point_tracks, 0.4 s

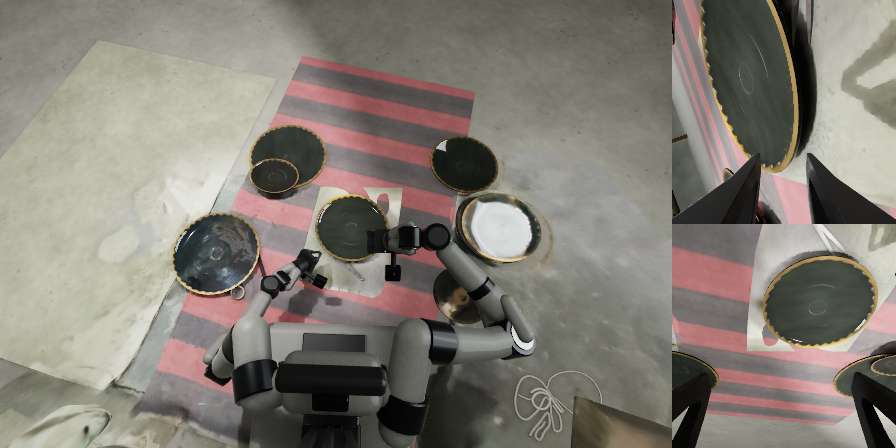R 158 60 1102, 1 13 99, -100 -2 2, 89. L -70 121 1381, 54 -28 79, -43 72 55, 28. Camera 1389, 0 -43 -90
0: (394.3, 240.3, 0.983)
1: (406.8, 244.1, 1.101)
2: (370.5, 243.5, 1.103)
10: (297.3, 268.0, 1.286)
11: (314.7, 260.4, 1.394)
12: (319.9, 251.8, 1.368)

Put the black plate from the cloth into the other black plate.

10: (299.9, 269.6, 1.299)
11: (317.4, 260.7, 1.405)
12: (321.9, 252.2, 1.378)
